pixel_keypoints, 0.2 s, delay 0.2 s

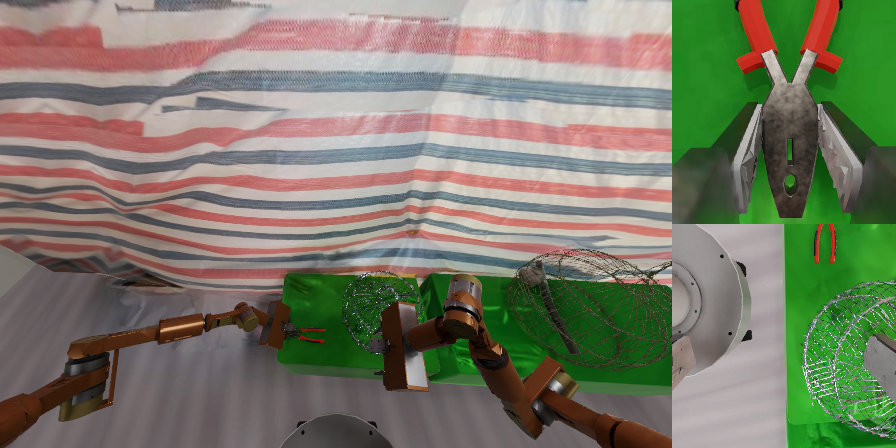R 107 323 539, -30 60 74, 7 -76 64, 78. L -181 456 900, 47 60 64, -8 76 -65, 22. Base. Camera 998, 0 -65 -76

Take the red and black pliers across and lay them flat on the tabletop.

R567678500543724504541662495 L438649499456676488459649509
